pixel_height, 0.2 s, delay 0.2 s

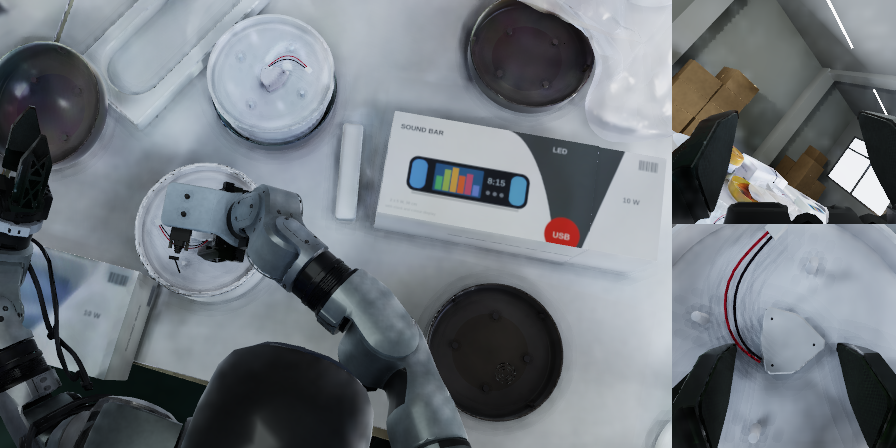R -159 892 189, -54 84 9, 18 1 98, 55. L -303 697 248, 39 -53 75, 45 -61 -66, 69. Camera 978, 0 98 21, 100 0 0

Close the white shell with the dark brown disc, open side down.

R222218135496503503501 L035131281500500500501
